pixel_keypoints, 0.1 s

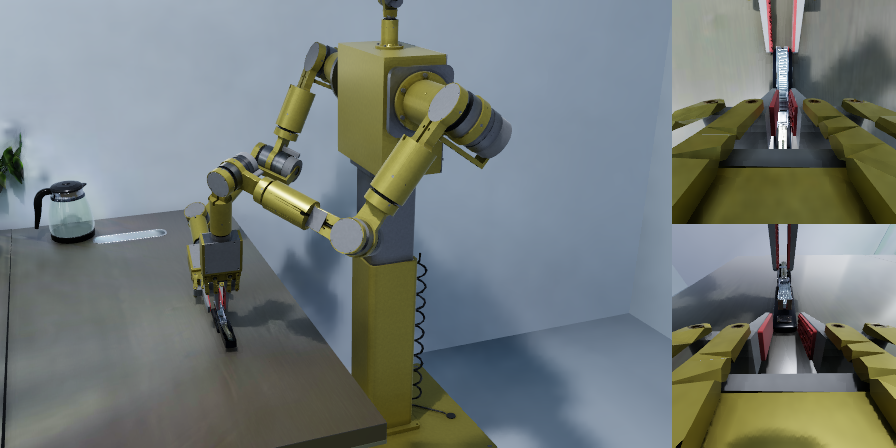R -302 201 1941, 27 68 -68, -96 10 -28, 28. L -274 187 1848, -9 79 60, 96 -11 28, 11. Base. Camera 872, 0 -94 -34

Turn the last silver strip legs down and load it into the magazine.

R373568500388617499373621501 L386560502391614502381617503 B500500500
